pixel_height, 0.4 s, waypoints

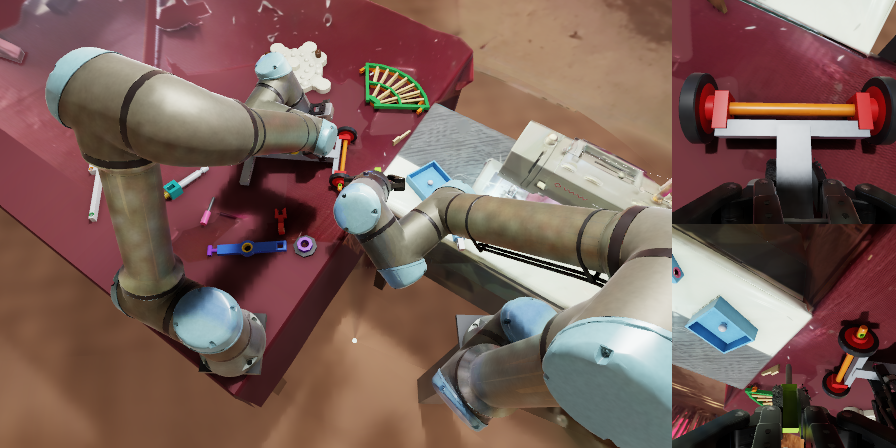R 86 787 539, 19 70 69, -98 15 11, 14. L -51 936 726, 34 94 -5, -11 -2 -99, 29. Camera 975, -1 88 47, 100 1 0

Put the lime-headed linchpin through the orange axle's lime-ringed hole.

R357178103500500500486 L322153040500500500471
